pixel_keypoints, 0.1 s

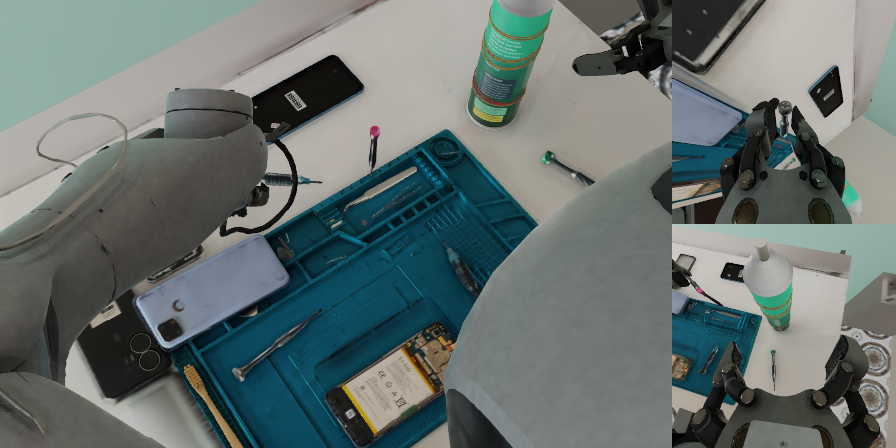R 293 -211 869, -62 -18 77, 65 -66 37, 121. L -108 -56 942, 2 4 100, 1 -100 4, 16. Camera 858, 0 -48 -88

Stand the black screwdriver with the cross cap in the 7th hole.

L397424487412414487410439490
